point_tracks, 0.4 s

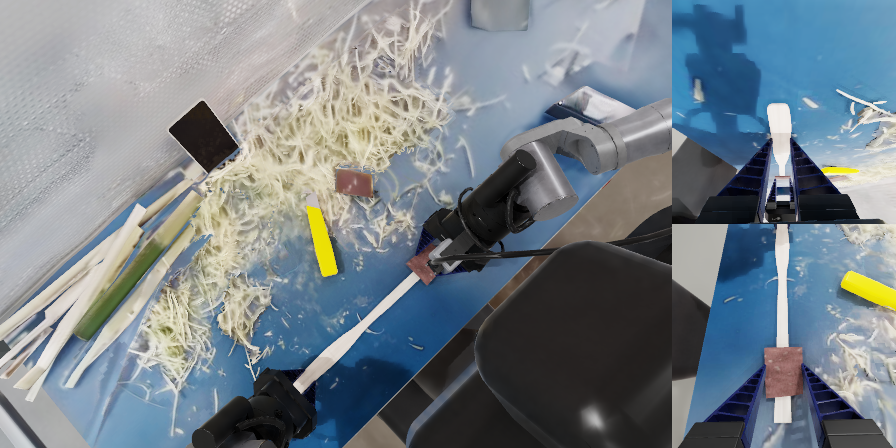R 173 72 965, -45 55 70, -69 -71 12, 51. L -54 280 933, 29 -10 95, -69 -71 13, 26. Camera 979, -1 -17 -98
0: (469.4, 227.3, 0.880)
1: (442.6, 276.6, 0.960)
2: (415.4, 248.8, 0.969)
10: (280.3, 408.7, 0.818)
11: (297.5, 369.7, 0.936)
12: (314.9, 389.0, 0.930)

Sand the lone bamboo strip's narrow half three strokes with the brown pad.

0: (478.6, 217.2, 0.885)
1: (443.8, 258.9, 0.968)
2: (432.0, 246.9, 0.972)
10: (280.3, 408.6, 0.818)
11: (302.3, 375.2, 0.934)
12: (309.9, 383.5, 0.931)
